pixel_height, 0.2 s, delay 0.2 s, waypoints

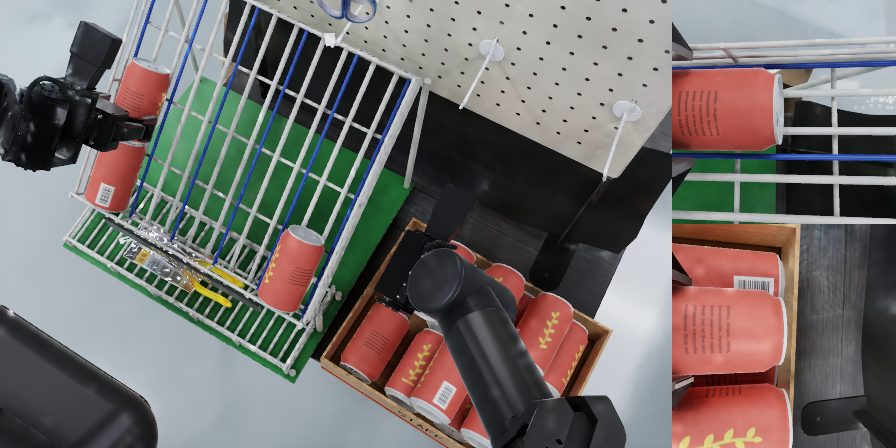R 145 1018 343, 28 94 19, 83 -14 -54, 64. L -300 886 569, 22 77 59, 89 8 -44, 71. Camera 1111, 0 91 41, 100 0 0

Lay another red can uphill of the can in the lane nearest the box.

R435267180501500500460 L104126268500500502499
